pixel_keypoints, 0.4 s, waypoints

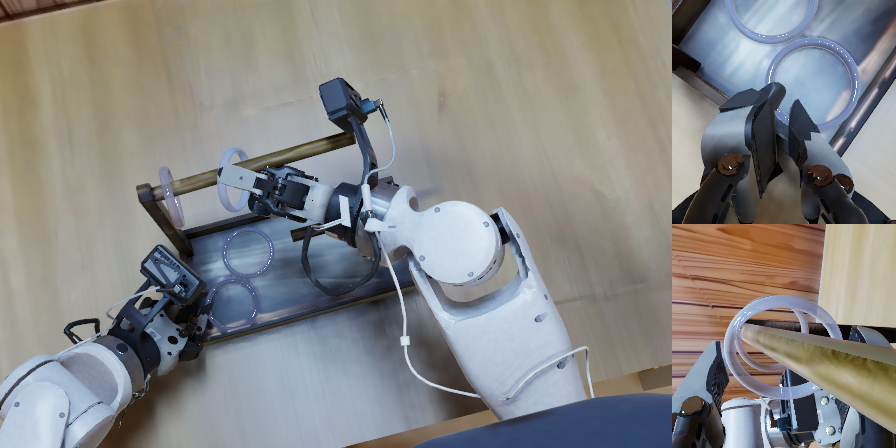R -100 -48 830, -90 -29 32, 31 9 95, 67. L -167 104 984, 46 -34 82, 77 61 -18, 2. Camera 1024, 0 -28 -96

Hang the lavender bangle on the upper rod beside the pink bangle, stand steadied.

R505471506384437511413452496 L304697503373640503359619504
